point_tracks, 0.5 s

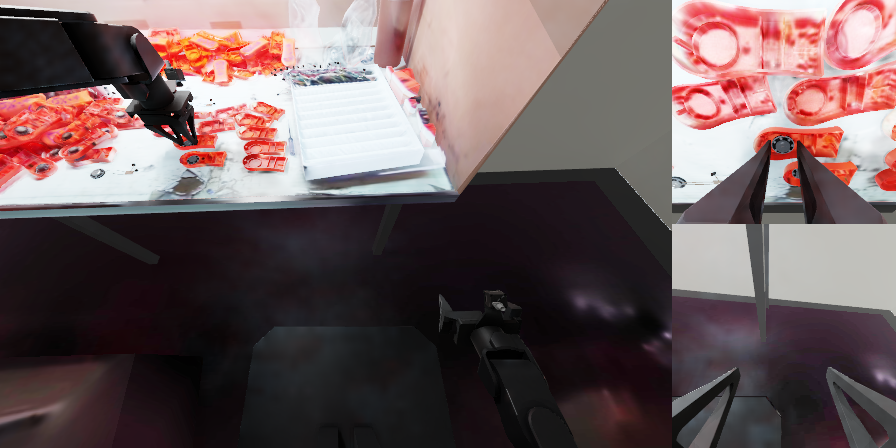R 289 168 501, 8 -45 89, 99 -8 -12, 99. L -332 -187 500, 1 50 87, 100 -2 0, 29. Base. Camera 353, -1 -50 -87
0: (495.7, 350.7, 0.394)
1: (437.8, 300.5, 0.508)
2: (494.3, 298.4, 0.493)
10: (146.6, 83.6, 0.396)
11: (197.6, 139.5, 0.500)
12: (175.5, 140.0, 0.500)
base: (0.000, 0.000, 0.000)

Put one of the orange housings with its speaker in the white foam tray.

0: (495.7, 350.6, 0.394)
1: (437.8, 300.5, 0.508)
2: (494.3, 298.4, 0.494)
10: (143.1, 73.7, 0.383)
11: (195.7, 134.4, 0.485)
12: (174.1, 133.2, 0.488)
